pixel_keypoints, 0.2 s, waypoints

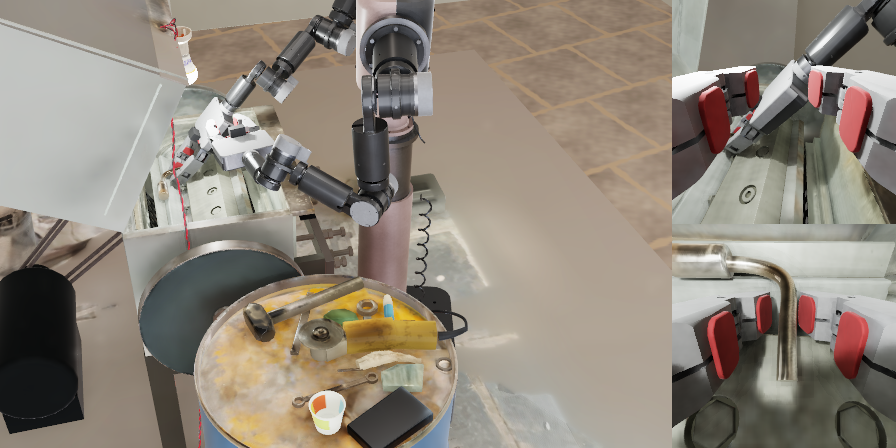R -481 -142 2497, -62 70 35, -25 -60 76, 32. L -306 -276 2292, -36 -43 83, 93 -23 29, 57. Base. Head 14 58. Camera 1378, 0 -79 -61

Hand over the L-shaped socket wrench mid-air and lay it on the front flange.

R363385500341435502339423499 L401373500402347499377354500 E500500
